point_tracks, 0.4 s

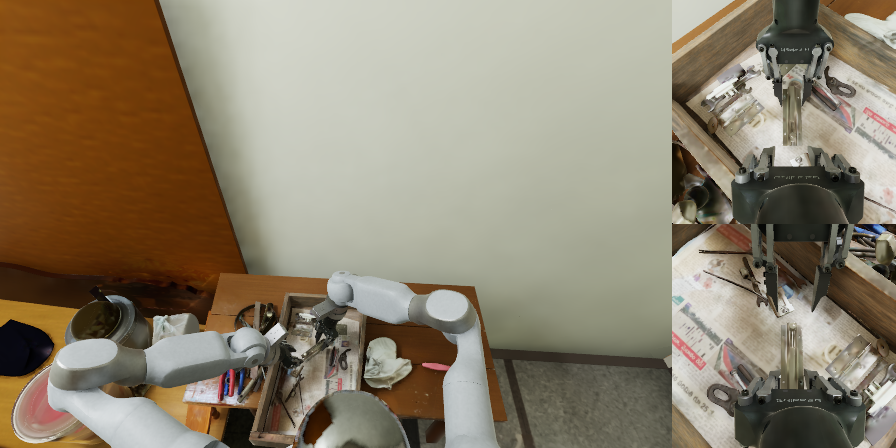R -57 429 1205, -28 79 55, -60 -59 54, 32. L -126 444 1150, 37 39 84, 60 58 -54, 45. Camera 1200, 0 -68 -74
0: (328.9, 324.2, 1.139)
1: (324.1, 351.3, 1.191)
2: (315.7, 339.9, 1.219)
10: (280.3, 353.3, 1.049)
11: (303.9, 363.6, 1.133)
12: (293.4, 348.4, 1.168)

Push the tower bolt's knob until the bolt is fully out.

0: (328.8, 324.1, 1.139)
1: (322.6, 349.3, 1.195)
2: (316.8, 341.4, 1.215)
10: (280.6, 353.5, 1.051)
11: (300.7, 359.0, 1.145)
12: (296.9, 353.4, 1.158)
